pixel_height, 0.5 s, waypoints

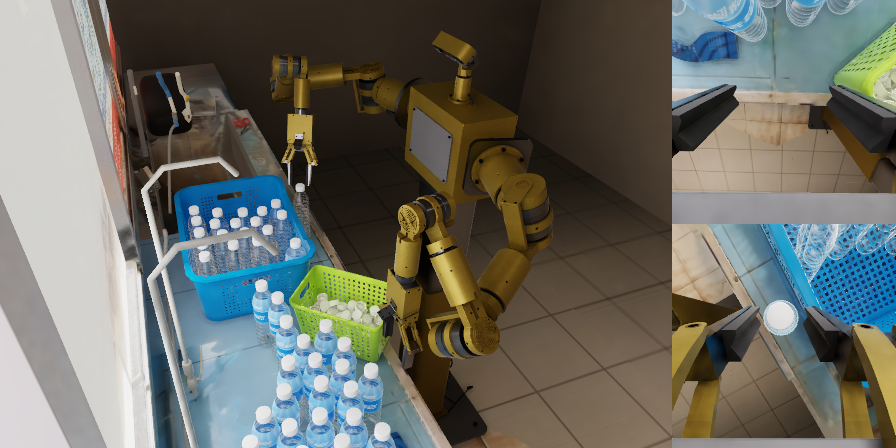R -123 884 1545, -5 95 -30, -99 0 16, 47. L 143 949 853, -2 100 -2, -36 1 93, 89. Camera 1110, 0 56 83, 100 0 0

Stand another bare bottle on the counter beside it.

R282185258499500499502 L396352161500500500500
